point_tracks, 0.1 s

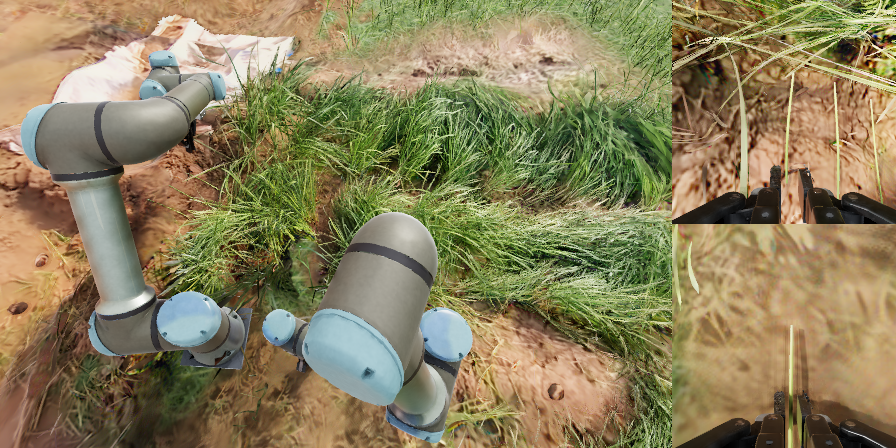R -60 388 1004, 22 52 83, -31 84 -45, 12. L -529 -276 1211, -6 68 73, -16 72 -68, 15. Camera 1142, 1 -48 -88
0: (304.1, 344.3, 0.905)
1: (317.6, 347.9, 1.011)
2: (314.0, 358.6, 0.997)
10: (180.6, 117.7, 1.123)
11: (187.7, 150.7, 1.199)
12: (192.1, 145.1, 1.223)

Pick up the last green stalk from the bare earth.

0: (304.1, 344.3, 0.905)
1: (317.0, 349.9, 1.009)
2: (314.7, 356.6, 1.000)
10: (180.0, 117.2, 1.121)
11: (187.1, 150.3, 1.197)
12: (191.6, 144.6, 1.221)
